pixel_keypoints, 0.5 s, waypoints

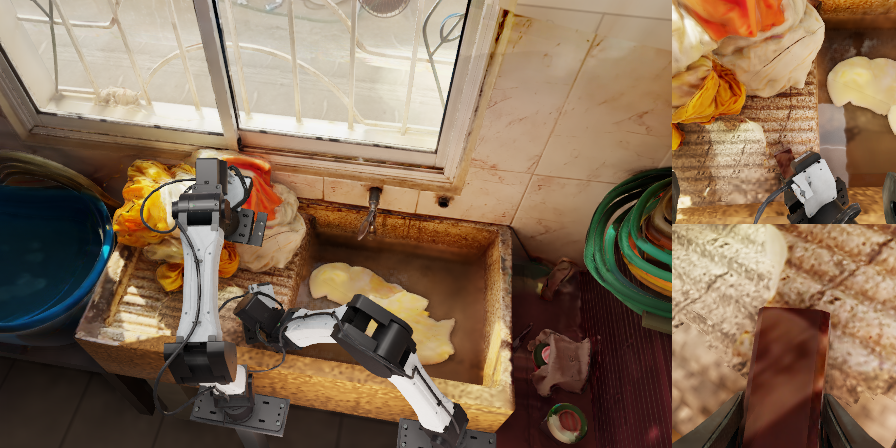R -196 241 1349, -38 4 92, 91 -14 38, 39. L -205 8 1139, 9 13 99, 98 16 -11, 98. Camera 1414, 0 -58 -81

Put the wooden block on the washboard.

R434657503412650503431644501 L385494500
